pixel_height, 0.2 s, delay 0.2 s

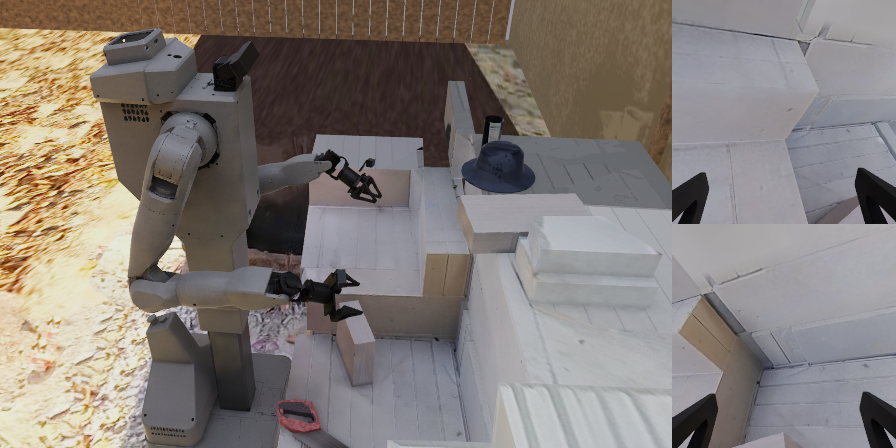R 59 1112 1256, 91 35 21, 7 35 -93, 89. L 142 1103 1779, 79 45 -41, -29 -32 -90, 89. Camera 1608, 0 56 83, 100 0 0

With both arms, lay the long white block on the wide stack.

R380292547540486502500 L396186550474522519500
